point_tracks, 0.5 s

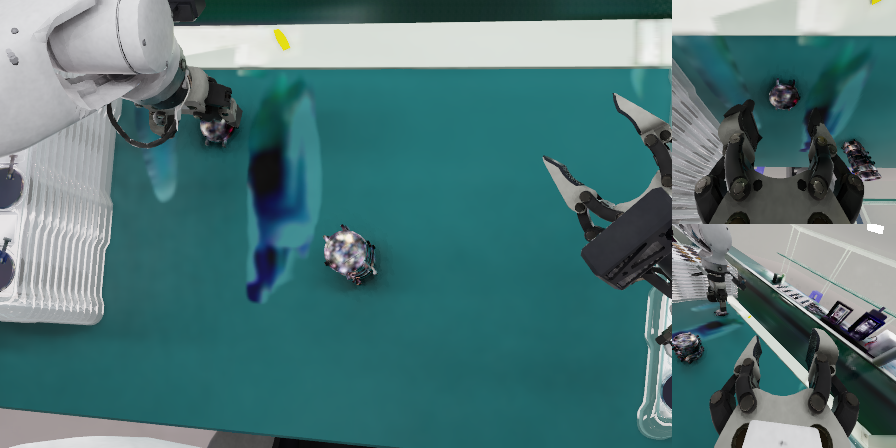R 201 -74 601, -61 -75 25, 65 -65 -39, 66. L -155 -128 887, 18 17 97, 98 2 -19, 65. Camera 859, -19 -16 -97
0: (693.1, 245.2, 0.571)
1: (544.5, 168.5, 0.617)
2: (627.1, 93.9, 0.584)
10: (165.6, 81.2, 0.771)
11: (240.5, 116.2, 0.879)
12: (172.6, 117.0, 0.895)

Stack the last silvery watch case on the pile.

0: (693.2, 244.8, 0.570)
1: (544.4, 168.3, 0.617)
2: (627.5, 93.3, 0.584)
10: (169.5, 83.5, 0.780)
11: (243.7, 117.0, 0.888)
12: (176.1, 119.0, 0.904)
